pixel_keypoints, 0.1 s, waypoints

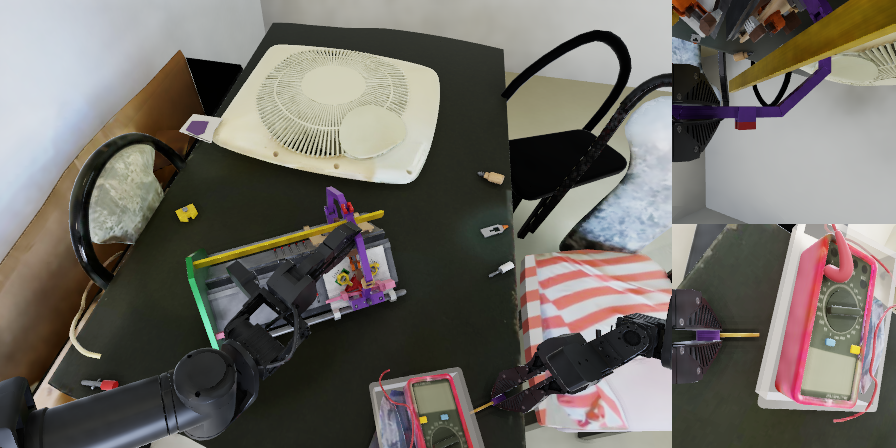R 297 307 673, -47 65 60, -36 -76 55, 10. L 27 15 669, 66 -62 43, 0 -57 -82, 12. Camera 750, 0 -58 -82

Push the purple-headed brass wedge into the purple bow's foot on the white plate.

R731702448677758457670740450 L468581498516508507515517492
